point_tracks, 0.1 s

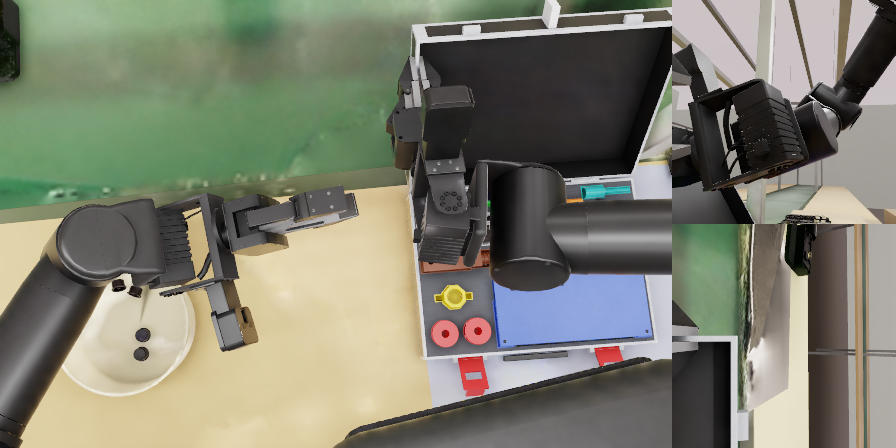R 97 -183 750, -7 -87 48, 100 -7 1, 4. L 4 -21 667, 94 -25 -22, 26 10 96, 41. Camera 904, 0 -15 -99
0: (430.5, 154.2, 0.692)
1: (406.5, 73.6, 0.749)
2: (426.3, 72.2, 0.750)
10: (238.4, 231.5, 0.694)
11: (346.4, 207.7, 0.697)
12: (332.1, 200.2, 0.638)

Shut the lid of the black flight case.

0: (432.4, 181.9, 0.689)
1: (411.8, 89.6, 0.730)
2: (428.7, 88.5, 0.730)
10: (238.6, 231.4, 0.694)
11: (346.4, 207.5, 0.696)
12: (332.4, 200.2, 0.638)
